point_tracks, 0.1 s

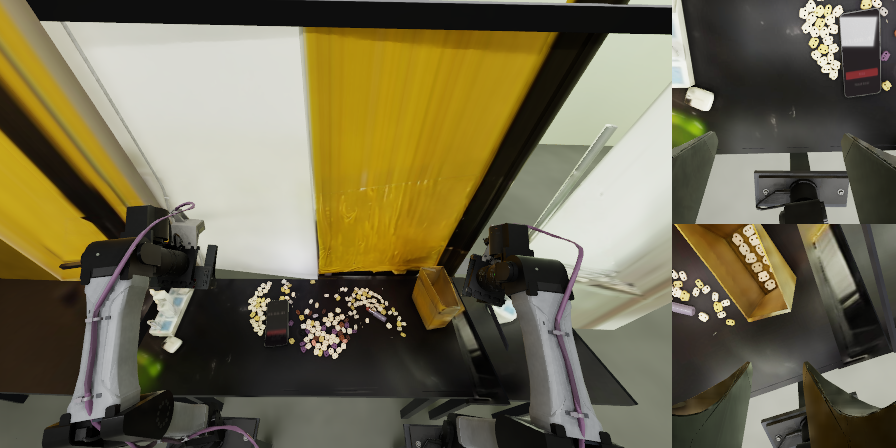R 350 180 652, 16 26 95, 92 31 -24, 35. L -351 144 634, 1 23 97, 100 5 -2, 87. Camera 881, 1 -69 -72
0: (491.6, 294.0, 0.538)
1: (460.8, 290.0, 0.658)
2: (483.3, 298.1, 0.645)
10: (163.7, 280.6, 0.517)
11: (217.0, 282.5, 0.633)
12: (174.7, 280.2, 0.635)

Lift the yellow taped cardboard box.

0: (482.1, 294.0, 0.547)
1: (460.0, 288.8, 0.668)
2: (481.0, 301.4, 0.647)
